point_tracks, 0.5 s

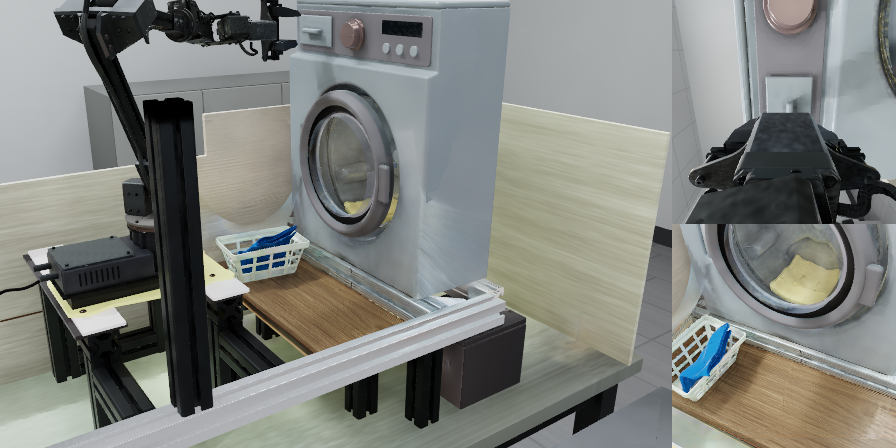R -73 -325 1113, 83 -18 52, -1 94 33, 38. Camera 497, 0 -94 -33
0: (225.8, 29.9, 1.051)
1: (292.1, 9.8, 1.104)
2: (292.4, 46.4, 1.123)

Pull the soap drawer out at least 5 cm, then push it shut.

done
